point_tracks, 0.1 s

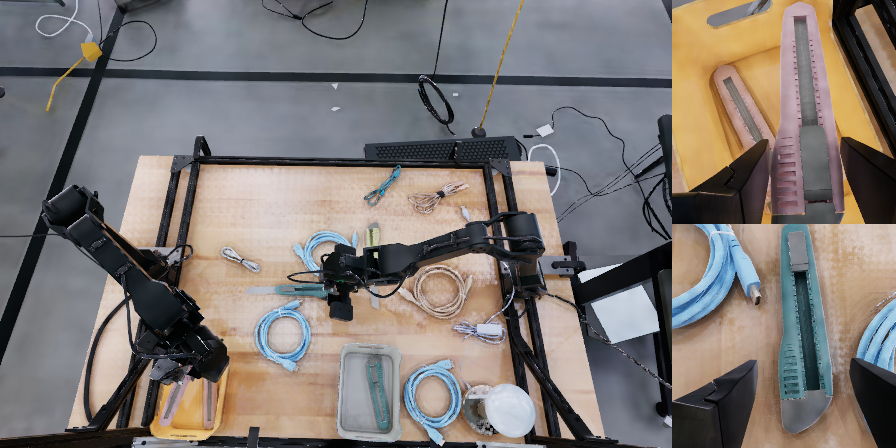R -24 161 1017, -58 32 75, 5 -91 42, 49. L -323 318 869, -20 77 60, -94 -33 11, 35. Camera 1033, 0 -41 -91
0: (356.0, 277.8, 0.927)
1: (325.5, 301.8, 1.003)
2: (327.1, 275.0, 1.032)
10: (183.5, 339.1, 0.796)
11: (173.5, 368.1, 0.872)
12: (196.7, 377.6, 0.866)

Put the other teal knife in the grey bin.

0: (354.2, 278.8, 0.933)
1: (323.9, 302.5, 1.008)
2: (325.7, 275.6, 1.037)
10: (184.3, 341.7, 0.803)
11: (182.8, 371.2, 0.881)
12: (191.1, 374.6, 0.878)
